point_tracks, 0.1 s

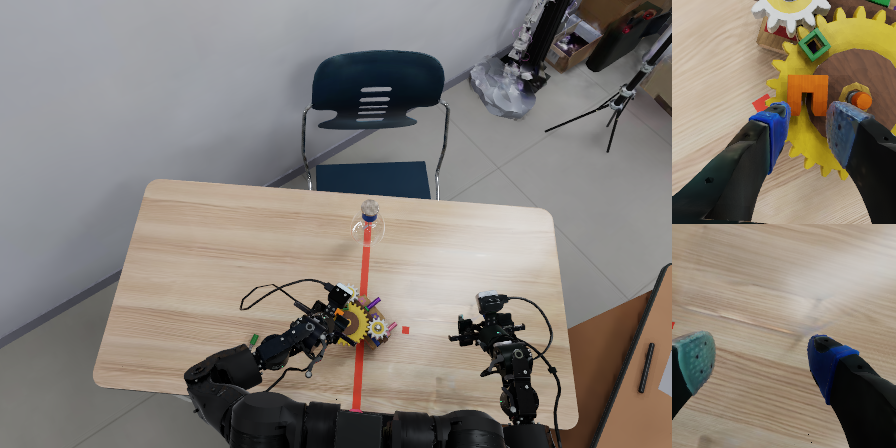R 318 214 1122, -11 -23 97, 99 -14 8, 50. L -2 223 1162, 27 1 96, 82 52 -24, 21. Camera 1249, 1 -44 -90
0: (495.3, 340.4, 1.006)
1: (458.5, 318.6, 1.119)
2: (487.5, 314.0, 1.124)
10: (320.1, 326.3, 1.046)
11: (342.4, 321.5, 1.157)
12: (328.3, 311.8, 1.167)

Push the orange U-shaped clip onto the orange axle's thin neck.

0: (495.2, 340.4, 1.006)
1: (458.3, 318.6, 1.119)
2: (487.5, 314.0, 1.124)
10: (322.1, 328.6, 1.045)
11: (341.1, 321.7, 1.157)
12: (334.3, 317.0, 1.162)
